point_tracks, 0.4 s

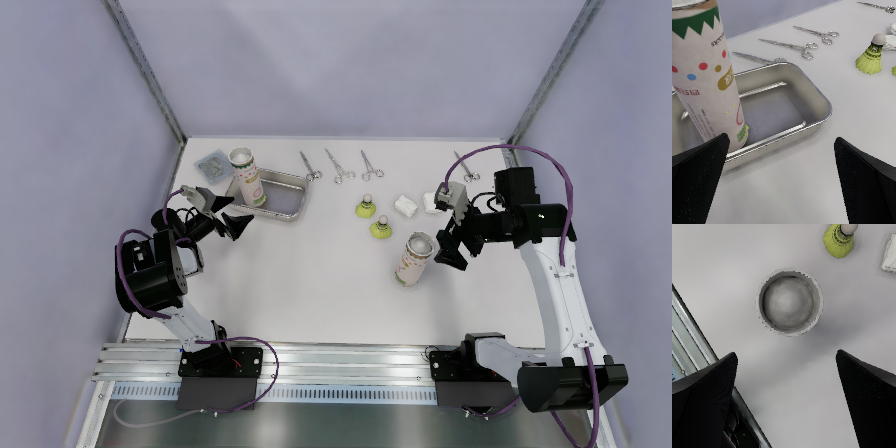R 240 42 805, -61 9 79, 49 -74 46, 80. L -263 -44 991, 69 -61 38, 72 57 -39, 83. Camera 963, -1 -52 -86
0: (497.0, 239.9, 0.711)
1: (436.7, 260.9, 0.782)
2: (452.6, 226.0, 0.828)
10: (202.2, 235.4, 0.945)
11: (251.0, 218.5, 0.971)
12: (227.5, 197.3, 1.010)

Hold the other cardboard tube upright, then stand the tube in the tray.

0: (497.1, 240.0, 0.711)
1: (436.7, 260.9, 0.782)
2: (452.6, 226.0, 0.828)
10: (221.7, 239.7, 0.940)
11: (271.8, 227.6, 0.958)
12: (250.8, 202.8, 1.002)
